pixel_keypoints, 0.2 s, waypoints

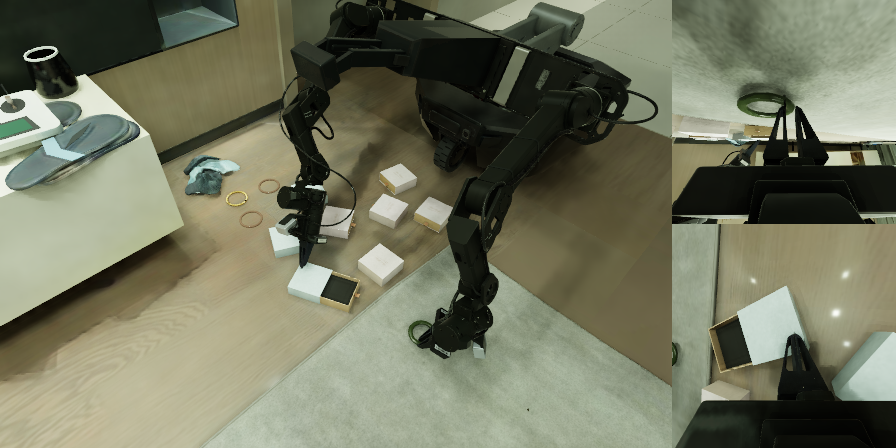R -88 102 1142, -18 97 14, -71 -23 66, 0. L 204 279 1003, -47 49 74, -29 70 -65, 12. Camera 948, 0 -69 -73

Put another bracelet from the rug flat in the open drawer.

L605628505572664504573653497
